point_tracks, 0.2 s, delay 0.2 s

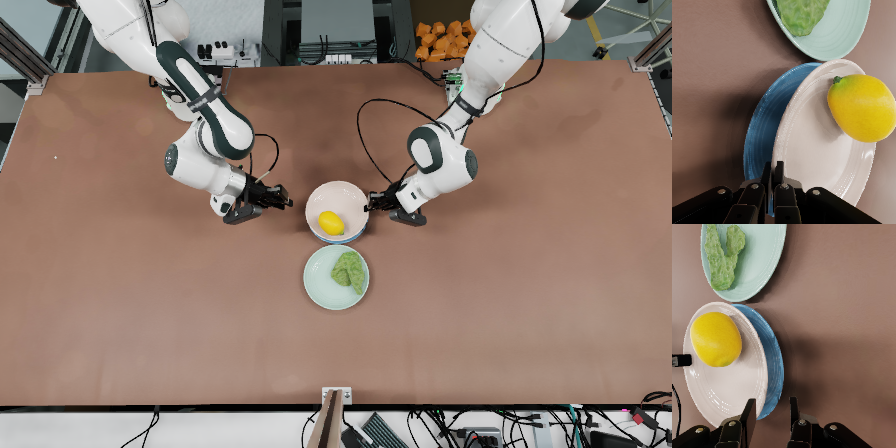R -152 -59 1015, 61 25 75, -79 23 57, 33. L 100 -49 1052, -62 27 73, -78 -18 -60, 6. Camera 1046, -3 -33 -94
0: (253.7, 191.3, 0.925)
1: (291.7, 202.0, 1.000)
2: (279.3, 206.5, 1.030)
10: (397.3, 195.4, 0.964)
11: (365.1, 207.3, 1.044)
12: (371.1, 209.1, 1.060)

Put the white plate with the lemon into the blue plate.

0: (259.8, 194.7, 0.941)
1: (296.8, 204.9, 1.016)
2: (284.5, 209.3, 1.046)
10: (394.5, 199.4, 0.991)
11: (363.9, 212.2, 1.071)
12: (368.4, 213.7, 1.083)
